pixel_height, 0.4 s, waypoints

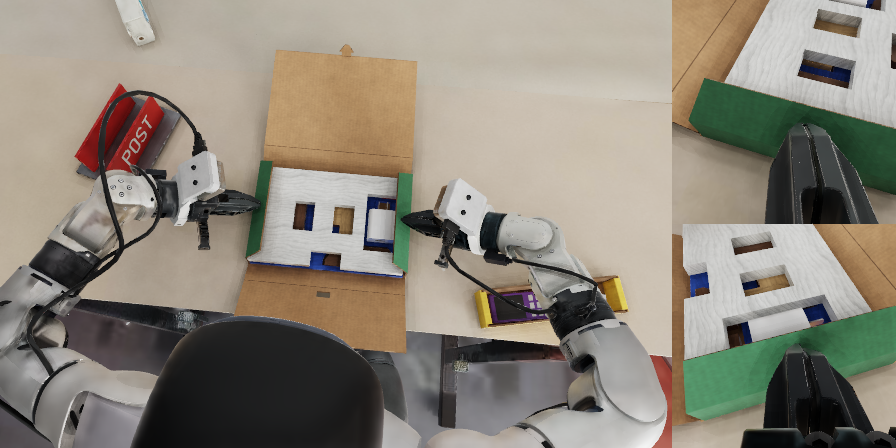R 103 635 199, -79 53 30, 36 1 93, 0. L -118 635 223, 83 54 15, 18 -1 -98, 0. Camera 684, 0 96 29, 100 0 0

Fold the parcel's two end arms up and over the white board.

R402222037501499499500 L260209034501501500500
